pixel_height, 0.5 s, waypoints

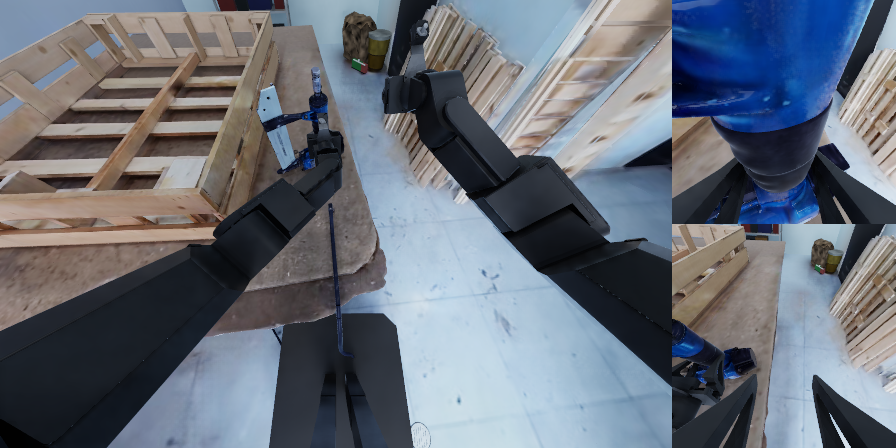R 146 246 510, -17 44 88, 98 -2 20, 50. L -49 401 581, -17 11 98, 99 0 17, 53. Base. Camera 549, 0 87 50, 100 0 0

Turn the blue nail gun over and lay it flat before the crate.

R396095302500500500499 L321125179505502501460
